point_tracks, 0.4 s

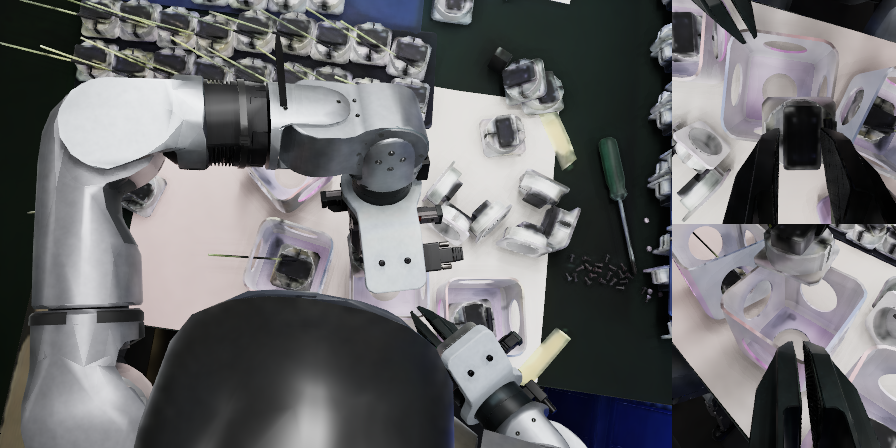R 85 95 613, -54 -61 58, 80 -60 11, 4. L 40 26 590, 3 53 85, -99 11 -3, 21. Camera 703, 0 -18 -98
0: (503.7, 413.0, 0.543)
1: (411.5, 326.0, 0.612)
2: (429.8, 311.5, 0.614)
10: (381.0, 177.2, 0.489)
11: (355.8, 253.6, 0.589)
12: (398.1, 248.8, 0.591)

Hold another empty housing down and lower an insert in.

0: (503.7, 413.1, 0.543)
1: (411.6, 325.9, 0.611)
2: (429.7, 311.8, 0.614)
10: (397.6, 195.0, 0.484)
11: (377.2, 267.8, 0.585)
12: (398.0, 267.4, 0.585)
